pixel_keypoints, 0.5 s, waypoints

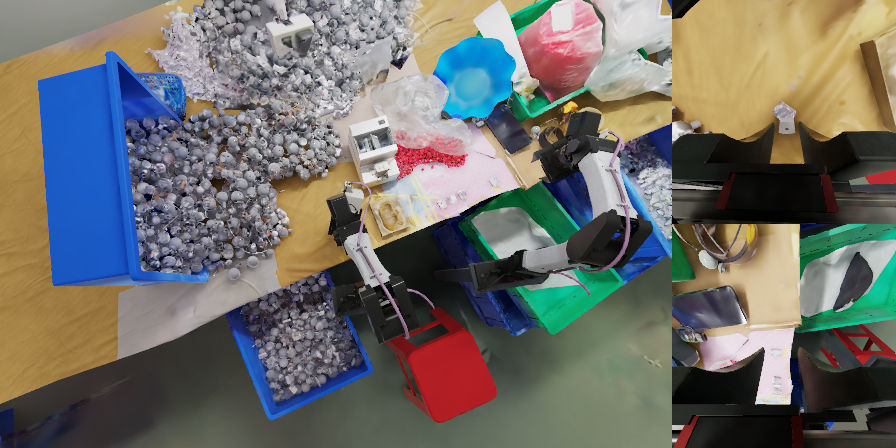R 639 -174 1042, 30 -2 95, 38 92 -10, 54. L 17 12 1109, -4 -21 98, 98 20 8, 39. Camera 1117, 0 -16 -99

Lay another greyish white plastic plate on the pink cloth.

R715408500697399501709435500 L507518500516508501495502500
